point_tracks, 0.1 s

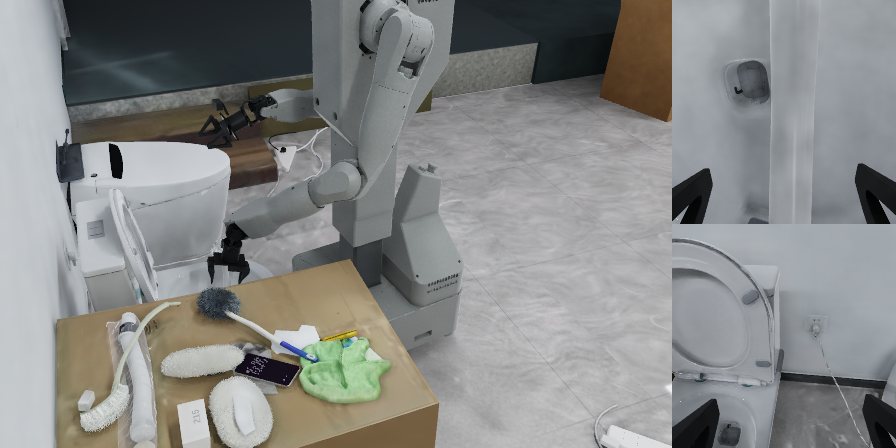R -427 -278 2148, -84 52 -16, -45 -50 74, 89. L -369 189 2182, -23 84 50, 95 8 31, 89. Base. Head 9 58. Camera 1814, 0 -83 -56
0: (237.7, 121.3, 2.167)
1: (211.5, 146.4, 2.108)
2: (201.3, 132.9, 2.188)
10: (231.1, 251.2, 2.123)
11: (241.8, 281.3, 2.199)
12: (209.3, 279.7, 2.165)
base: (0.000, 0.000, 0.000)
head: (0.152, 1.007)

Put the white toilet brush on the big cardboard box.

10: (231.0, 251.2, 2.123)
11: (241.5, 281.3, 2.199)
12: (209.6, 279.7, 2.166)
